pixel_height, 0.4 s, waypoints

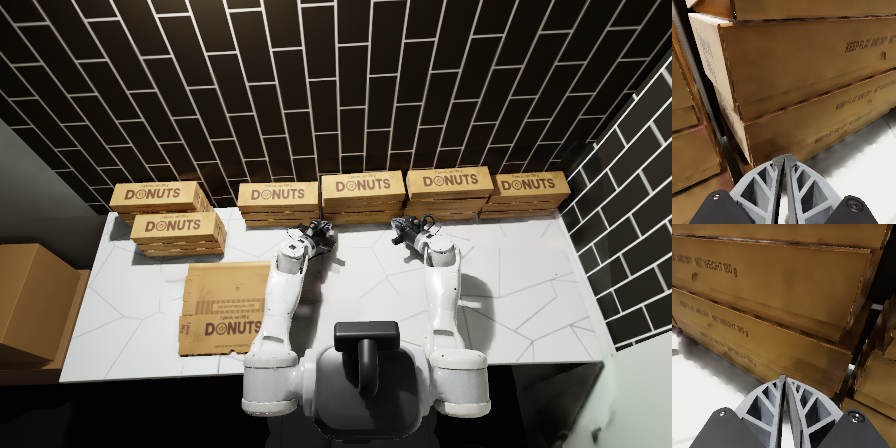R 188 1281 743, -53 43 73, 81 0 59, 0. L -48 1280 736, 49 43 76, 84 0 -54, 0. Camera 1348, -2 87 50, 100 2 0

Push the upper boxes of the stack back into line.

R395218086501501500500 L328220085500500500500
